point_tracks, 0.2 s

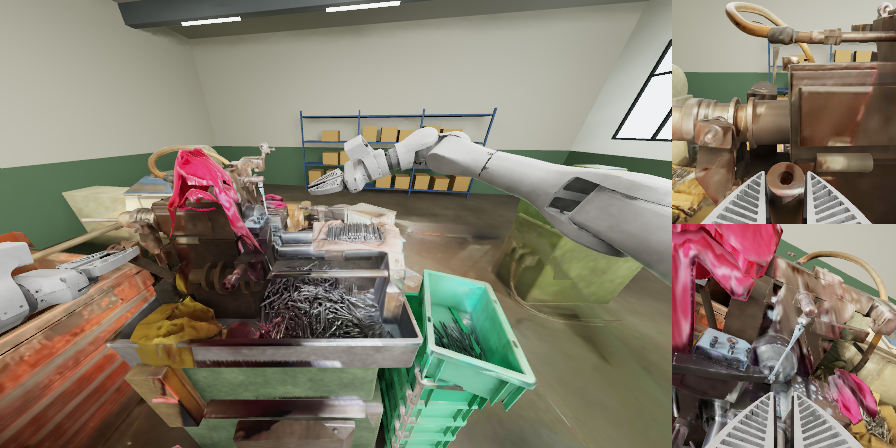R -73 -114 606, -90 26 34, 1 -79 62, 12. L -549 72 490, 1 -30 95, 100 1 -1, 29. Base. Camera 359, 0 -89 -45
0: (347.9, 175.9, 0.565)
1: (313.1, 192.2, 0.596)
2: (313.9, 185.5, 0.616)
10: (61.3, 278.3, 0.376)
11: (135.0, 251.7, 0.490)
12: (116.4, 251.6, 0.490)
base: (0.000, 0.000, 0.000)

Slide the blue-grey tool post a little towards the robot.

0: (341.2, 179.4, 0.577)
1: (307.3, 195.2, 0.608)
2: (308.3, 188.5, 0.628)
10: (61.3, 278.3, 0.376)
11: (129.5, 251.7, 0.490)
12: (121.9, 251.6, 0.490)
